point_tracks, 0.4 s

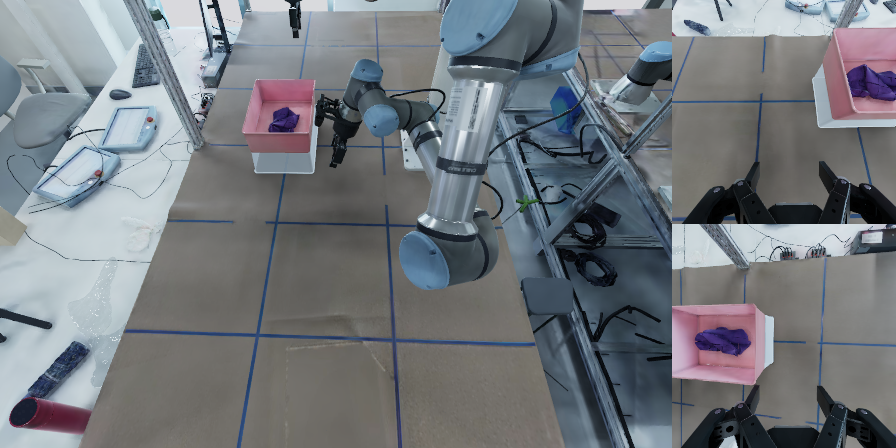R -151 -741 1347, 2 68 74, 2 -74 68, 88. L -9 -217 1110, -29 53 79, 4 -82 57, 88. Camera 1018, -2 -57 -82
0: (293.8, -1.9, 1.258)
1: (295.9, 38.9, 1.310)
2: (298.6, 28.9, 1.383)
10: (344.7, 128.2, 1.014)
11: (333.7, 144.7, 1.140)
12: (332.3, 168.6, 1.079)

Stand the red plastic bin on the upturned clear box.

0: (293.7, -2.6, 1.259)
1: (295.7, 38.2, 1.310)
2: (298.5, 28.2, 1.383)
10: (344.7, 128.2, 1.015)
11: (333.7, 144.7, 1.140)
12: (332.4, 168.6, 1.080)
